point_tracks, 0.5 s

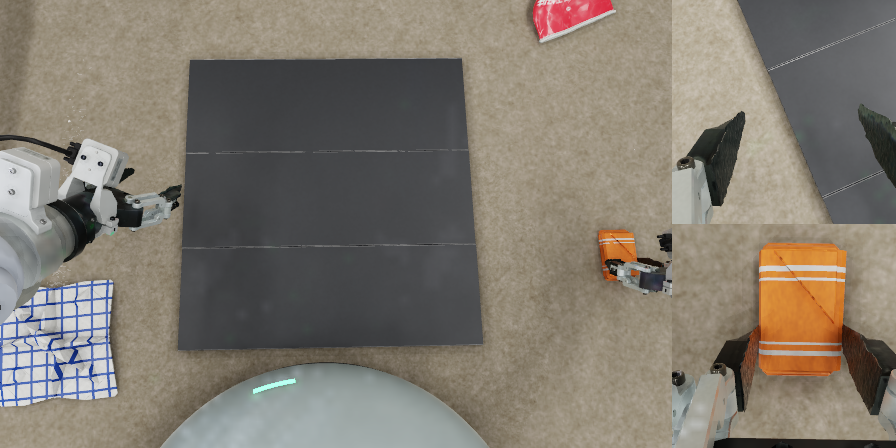R 484 65 721, -3 -14 99, 100 -2 2, 52. L -257 -61 607, 18 -37 91, 93 36 -4, 73. Camera 732, 2 -17 -99
0: (681.9, 282.6, 0.602)
1: (602.1, 263.1, 0.720)
2: (644.1, 262.2, 0.722)
10: (96.3, 209.2, 0.497)
11: (184.9, 192.3, 0.605)
12: (125.2, 169.2, 0.609)

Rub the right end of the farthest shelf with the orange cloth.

0: (702.5, 283.8, 0.569)
1: (604.0, 262.4, 0.686)
2: (670.8, 261.5, 0.689)
10: (96.5, 209.3, 0.497)
11: (185.4, 192.7, 0.605)
12: (124.9, 169.2, 0.609)
